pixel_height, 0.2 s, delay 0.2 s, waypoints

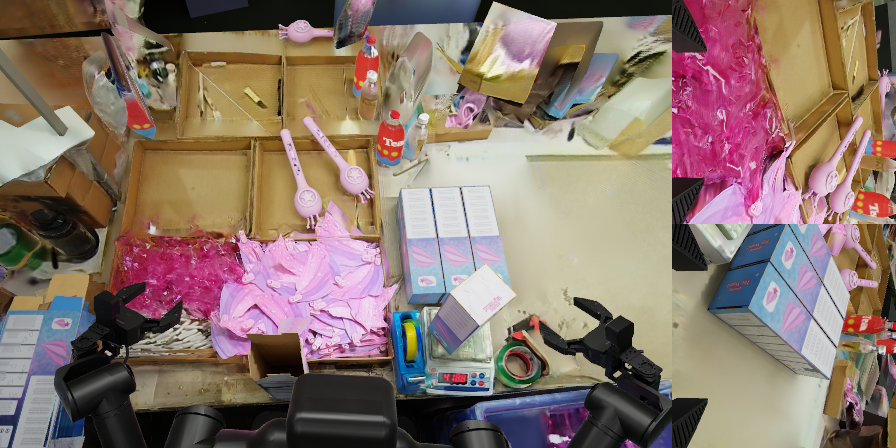R 547 1146 315, -41 56 72, 86 -3 51, 108. L -425 1154 361, 37 57 74, 91 -3 -42, 108. Camera 1282, 0 90 43, 100 -1 0

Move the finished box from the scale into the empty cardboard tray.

R513323126515477497500
